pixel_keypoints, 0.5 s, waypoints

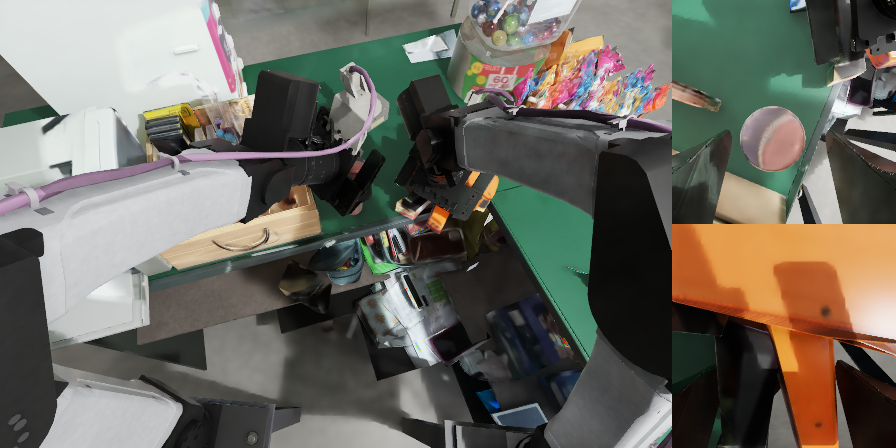R 178 -46 636, 33 6 94, 80 51 -32, 82. L 26 -73 565, 65 -16 74, 61 69 -40, 72. Camera 571, -3 -45 -89

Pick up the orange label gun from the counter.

R594442493576437493624477497 L464429493537447495503395490
